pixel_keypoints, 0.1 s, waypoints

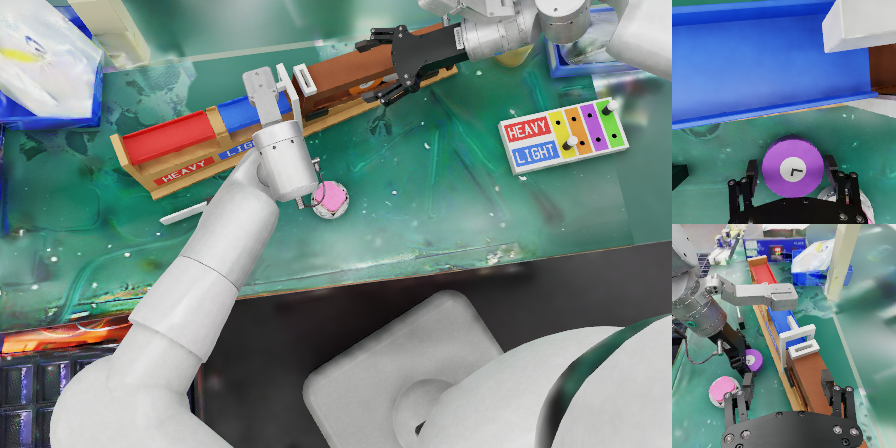R 47 -213 821, -90 19 39, -11 -97 22, 70. L -82 -79 967, -9 -2 100, 94 -33 8, 70. Camera 948, 0 -22 -97

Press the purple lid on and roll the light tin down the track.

R618232500538318499530226501 L452422504478415504424442504
